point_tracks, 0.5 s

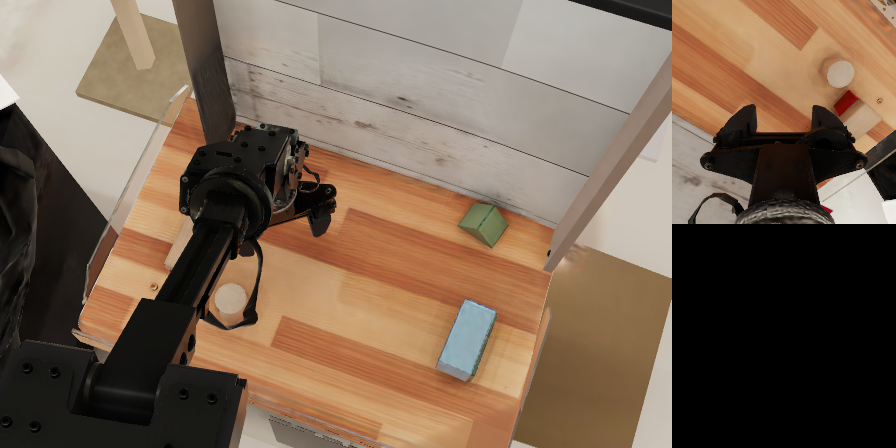R -48 5 762, 1 32 95, -95 29 -8, 56. Camera 782, 0 -36 -93
0: (268.1, 178.1, 0.648)
1: (322.1, 217.3, 0.765)
2: (237.5, 242.5, 0.758)

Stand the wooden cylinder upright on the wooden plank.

0: (219.1, 223.6, 0.631)
1: (279.7, 256.1, 0.749)
2: (194.4, 288.9, 0.739)
